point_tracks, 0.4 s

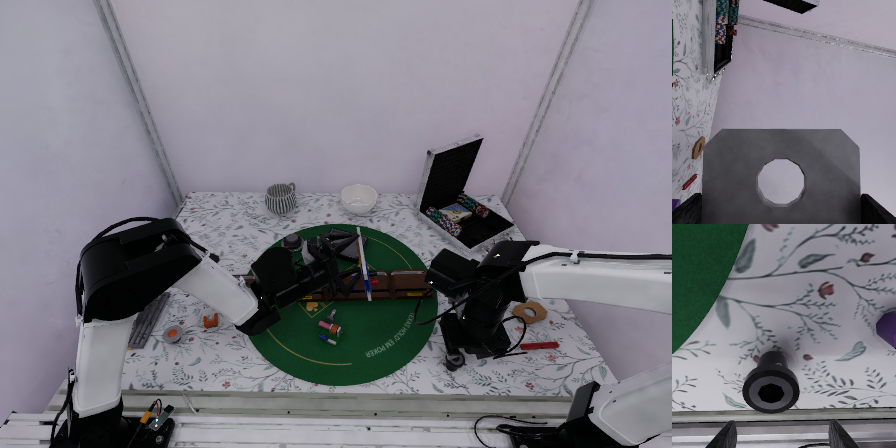R 248 251 612, 3 77 64, 100 -2 -2, 54. L 45 65 679, 85 -40 33, -19 -83 -52, 89. Camera 655, 0 -76 -65
0: (480.3, 317.7, 0.535)
1: (444.6, 353.8, 0.612)
2: (483.1, 353.4, 0.611)
10: (307.5, 279.6, 0.639)
11: (352.7, 233.2, 0.651)
12: (360.7, 273.1, 0.707)

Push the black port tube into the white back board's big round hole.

0: (473.6, 322.0, 0.550)
1: (437.9, 355.8, 0.628)
2: (474.9, 356.0, 0.628)
10: (307.5, 279.5, 0.639)
11: (353.2, 235.6, 0.654)
12: (360.2, 271.1, 0.704)
